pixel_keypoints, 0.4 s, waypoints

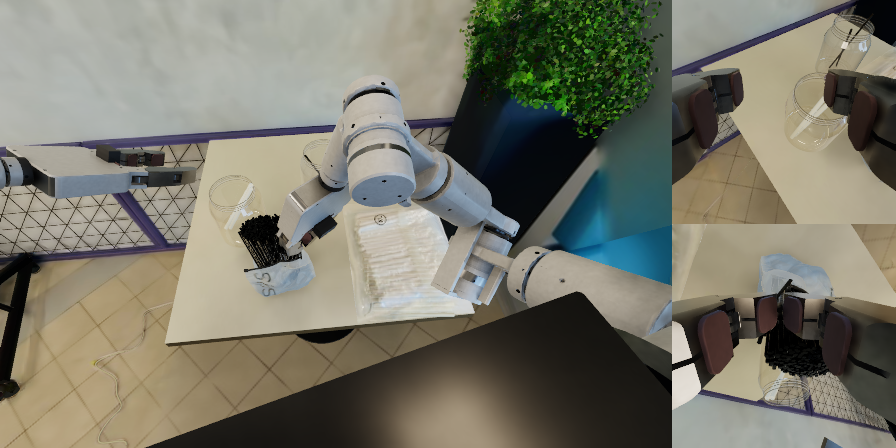R -85 46 750, -28 42 86, -73 49 -48, 17. L -392 -140 780, 43 -19 88, 84 43 -32, 100. Base. Head -19 55. Camera 820, 0 -60 -80

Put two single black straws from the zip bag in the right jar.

R501447429482490424472497421 L291417500357427502325402499 B500500500 E501499
